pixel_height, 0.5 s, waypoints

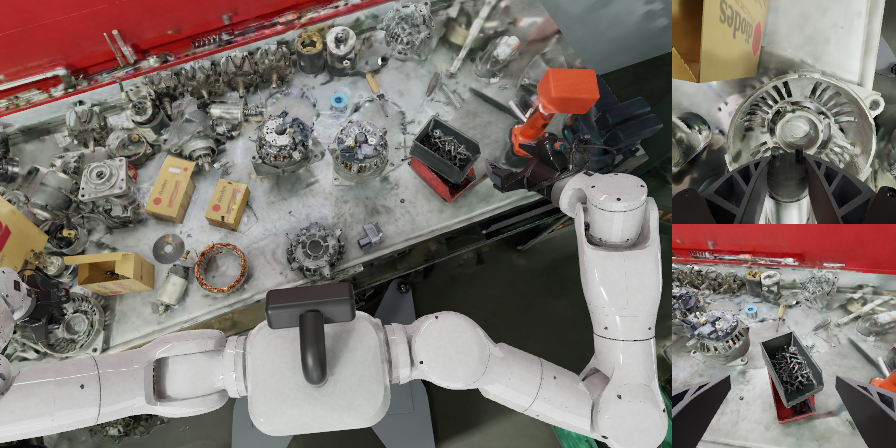R 341 802 439, -38 58 72, 89 0 46, 80. L -652 1040 165, -8 100 3, 34 6 -94, 30. Camera 1150, -1 94 35, 100 1 0

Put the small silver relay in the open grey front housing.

L070316064500500500470
